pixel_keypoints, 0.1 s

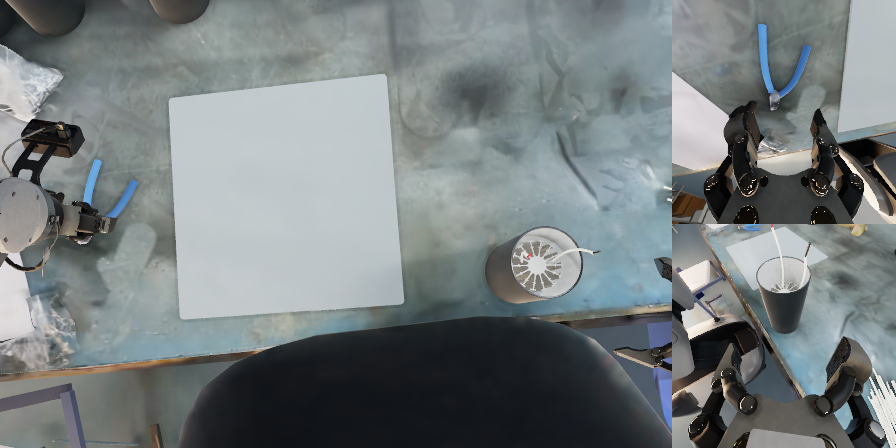R 374 101 870, -81 -34 48, 46 -88 14, 120. L -350 -6 955, 8 3 100, 99 15 -8, 68. Camera 1015, 0 -15 -99

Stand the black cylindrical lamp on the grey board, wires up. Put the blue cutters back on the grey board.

R879679500770695500816544500 L205480503278498504215480502
